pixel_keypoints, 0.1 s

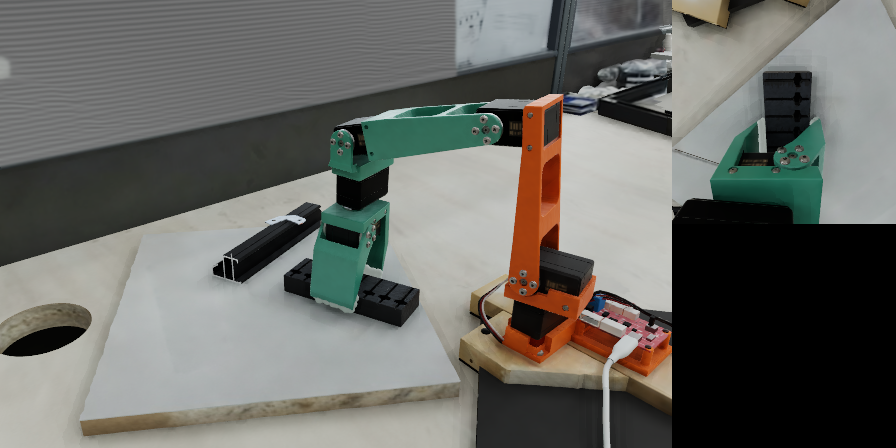R 13 51 529, -1 89 45, -51 38 -77, 37. Camera 298, -1 -91 -42

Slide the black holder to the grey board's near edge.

R519399502526574490504604515
